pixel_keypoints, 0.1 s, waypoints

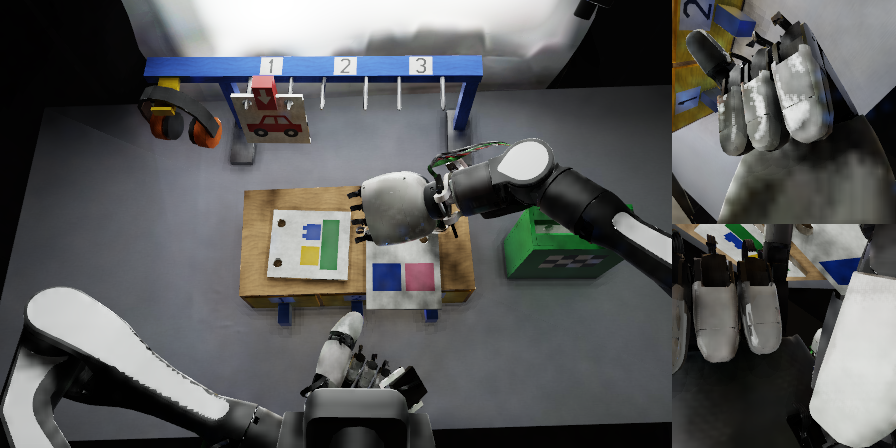R 98 -2 803, 7 52 85, 100 -7 -4, 48, tips 39 111 70, 42 38 76, 26 76 4, 40 74 -8, 53 73 -26. L 24 139 736, -24 -86 44, 9 43 90, 27, tips 36 -100 70, 36 -47 72, 20 -73 12, 33 -72 -2, 47 -71 -16. Camera 862, -7 -35 -93

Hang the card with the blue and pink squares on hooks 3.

R568431498541507496589501497t500498500i500502500 L541784500518656497516645503t500500500i500500500
